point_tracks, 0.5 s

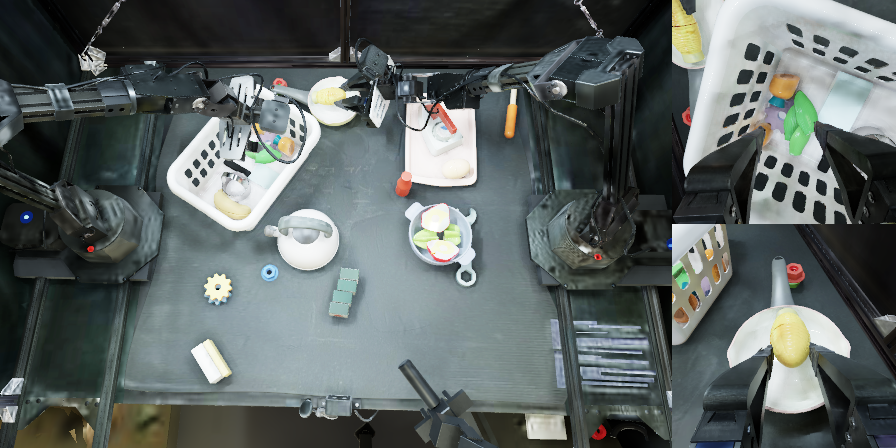R 11 -277 1016, -85 -9 52, 27 -92 29, 30. L -148 -178 932, 35 12 93, -14 99 -8, 43. Camera 925, -1 -32 -95
0: (391.9, 92.8, 0.954)
1: (338.0, 105.6, 1.009)
2: (344.2, 86.3, 1.023)
10: (227.1, 113.5, 0.821)
11: (259.0, 149.7, 0.930)
12: (264.0, 118.9, 0.935)

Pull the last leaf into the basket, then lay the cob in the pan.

0: (393.0, 95.4, 0.958)
1: (341.4, 102.5, 1.018)
2: (343.9, 94.9, 1.024)
10: (221.8, 98.5, 0.779)
11: (257.0, 138.1, 0.887)
12: (262.0, 105.0, 0.891)
